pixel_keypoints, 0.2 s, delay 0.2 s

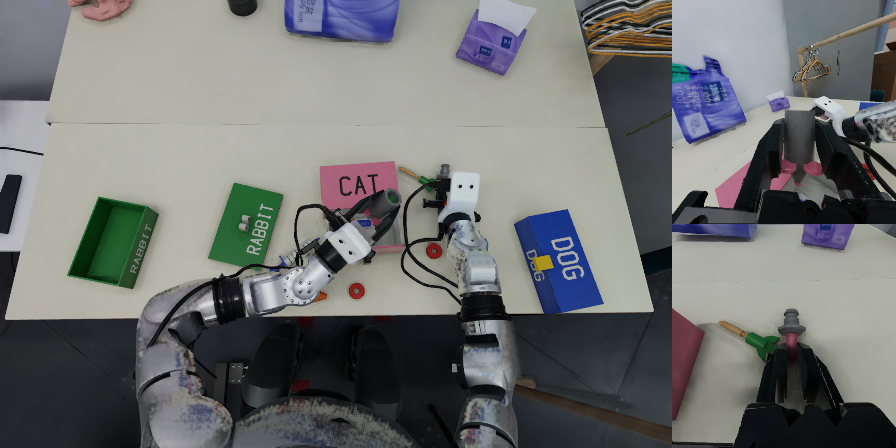R 218 -73 733, 3 -64 77, 100 5 1, 11. L 78 -32 569, 72 -68 12, 69 73 0, 30. Camera 691, 3 -27 -96

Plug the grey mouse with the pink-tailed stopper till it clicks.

R619517489599458491610458492 L477529474546487514540471516
